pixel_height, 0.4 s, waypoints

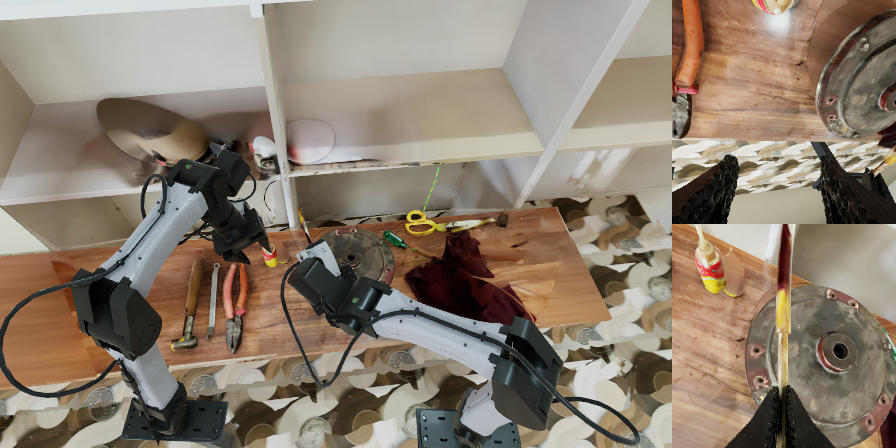R -22 794 394, -15 71 69, 88 -22 41, 6. L -173 771 437, 34 94 -8, 88 -29 38, 52. Camera 963, 0 83 55, 100 1 0

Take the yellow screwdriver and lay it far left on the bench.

R307288153504511493494 L278254190507497498501
